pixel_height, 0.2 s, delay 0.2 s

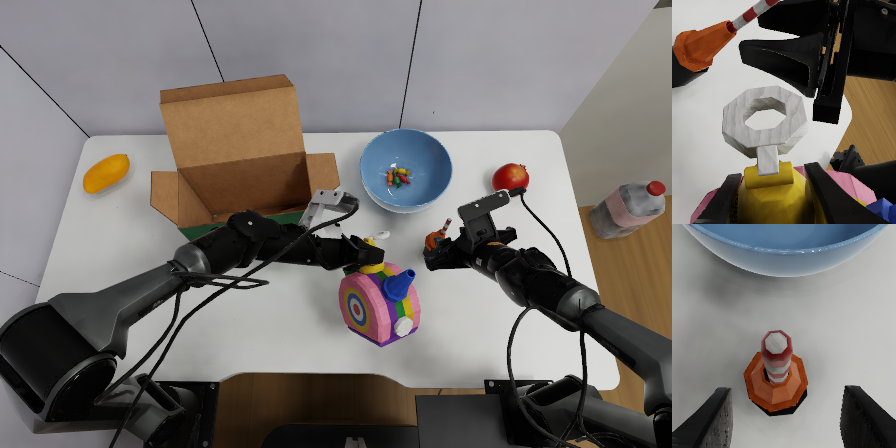R 192 729 291, -22 79 58, 94 0 35, 49. L 35 651 234, 84 54 8, 52 -75 -41, 28. Camera 862, -3 91 41, 100 4 0

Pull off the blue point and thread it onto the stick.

R464257214509503522501 L371254211500500500472
